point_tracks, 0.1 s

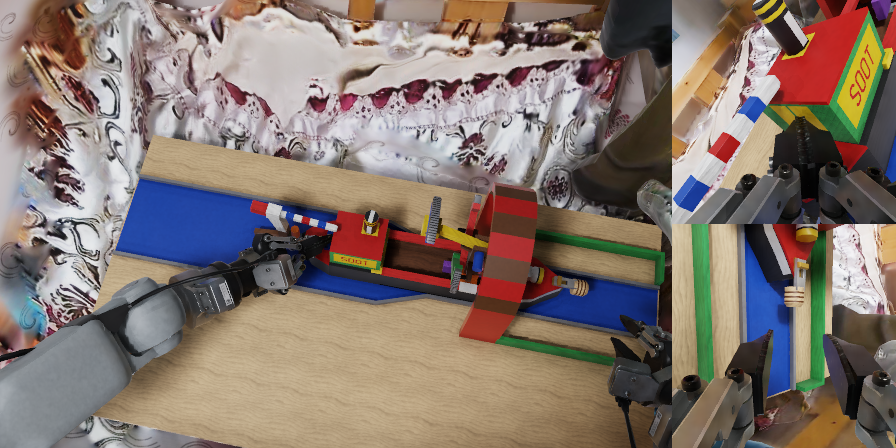R 383 144 1061, -14 -39 91, 16 -92 -37, 34. L -12 22 1177, 77 -34 54, 32 94 15, 0. Camera 1290, 0 -40 -92
0: (668.3, 381.9, 0.952)
1: (615.6, 348.4, 1.071)
2: (627.5, 313.2, 1.051)
10: (261.5, 268.5, 1.112)
11: (329.9, 244.7, 1.178)
12: (325.6, 232.2, 1.175)

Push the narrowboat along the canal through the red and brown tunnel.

0: (672.1, 386.7, 0.942)
1: (618.2, 352.5, 1.061)
2: (630.5, 316.5, 1.041)
10: (261.5, 268.6, 1.112)
11: (329.9, 244.7, 1.178)
12: (325.6, 232.2, 1.175)
